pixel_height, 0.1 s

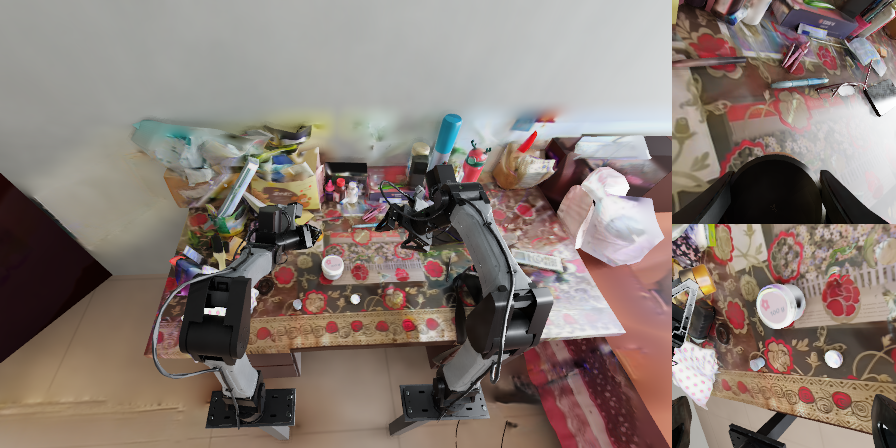R 161 649 478, -56 80 19, 79 59 -17, 90. L -55 748 558, 60 50 62, 77 -56 -30, 41. Camera 887, 2 78 62, 100 -2 0

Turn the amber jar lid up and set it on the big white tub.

R388235238485511523501 L323231177504507472489
